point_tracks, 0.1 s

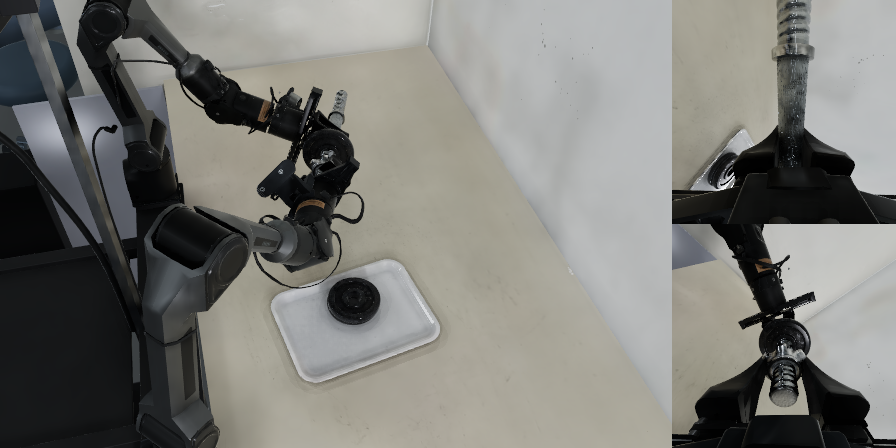R -19 -89 1150, 11 -55 83, 67 -57 -47, 46. L 5 -154 1249, 94 31 14, 34 -76 -56, 22. Camera 994, 0 -69 -73
0: (315.3, 209.3, 1.051)
1: (312.5, 183.6, 1.166)
2: (338.0, 160.1, 1.135)
10: (277.3, 119.7, 1.232)
11: (342.7, 131.7, 1.237)
12: (335.0, 150.4, 1.261)

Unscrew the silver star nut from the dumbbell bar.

0: (313.8, 209.0, 1.050)
1: (322.5, 185.9, 1.166)
2: (326.4, 155.9, 1.132)
10: (277.3, 119.7, 1.232)
11: (340.6, 136.7, 1.244)
12: (337.0, 145.6, 1.255)
